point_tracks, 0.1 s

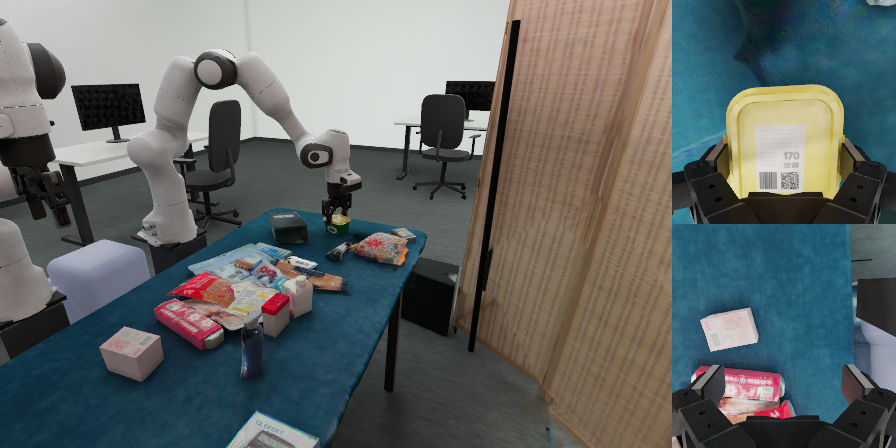R -529 -8 681, 2 92 39, -86 -18 47, 85. L 4 -15 1382, 0 92 38, -67 28 -68, 73. Camera 568, 0 -92 -38
0: (28.2, 155.5, 0.634)
1: (65.5, 224.7, 0.656)
2: (37.5, 215.0, 0.705)
10: (337.2, 189.6, 1.336)
11: (328.6, 223.6, 1.350)
12: (345.2, 216.9, 1.414)

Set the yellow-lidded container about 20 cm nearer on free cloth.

10: (336.8, 181.3, 1.325)
11: (331.8, 214.2, 1.353)
12: (341.3, 210.6, 1.389)
